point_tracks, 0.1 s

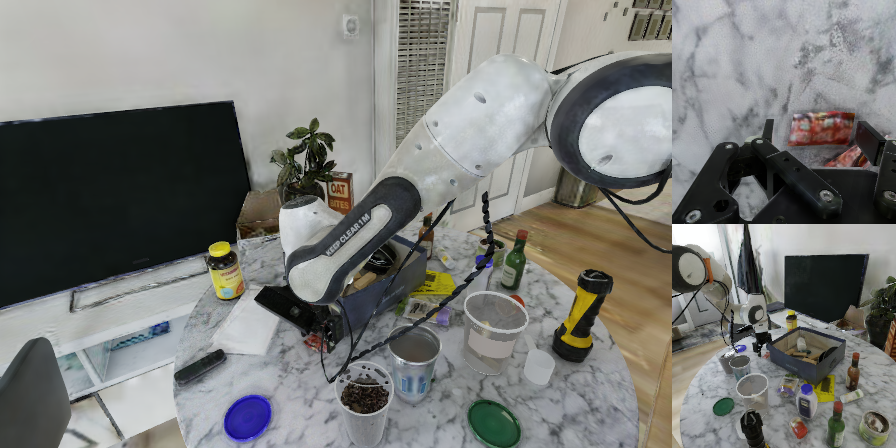R -41 268 730, 7 90 43, -76 -23 60, 77. Camera 591, -5 -89 -45
0: (312.5, 299.6, 0.678)
1: (334.2, 351.4, 0.701)
2: (303.2, 332.3, 0.759)

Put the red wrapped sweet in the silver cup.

0: (311.4, 303.4, 0.687)
1: (331.7, 354.1, 0.712)
2: (300.9, 334.4, 0.769)
